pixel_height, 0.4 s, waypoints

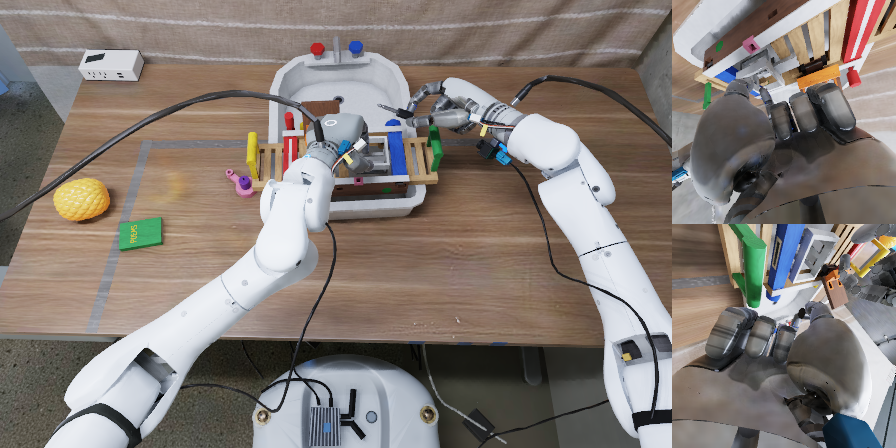R 131 644 559, -77 64 4, -18 -16 -97, 14, tips -45 -150 231, -44 -170 231, -20 -142 134, 1 -143 131, 21 -149 123. L 51 682 494, 25 95 16, -20 -11 97, 13, tips -62 154 217, -61 174 217, -32 149 122, -11 150 120, 9 156 112. Camera 845, -1 89 46, 100 1 0

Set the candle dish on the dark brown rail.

R409116201500500500486t500500500i500500500m500500500 L322172161501489493508t499497501i499503501r500500500
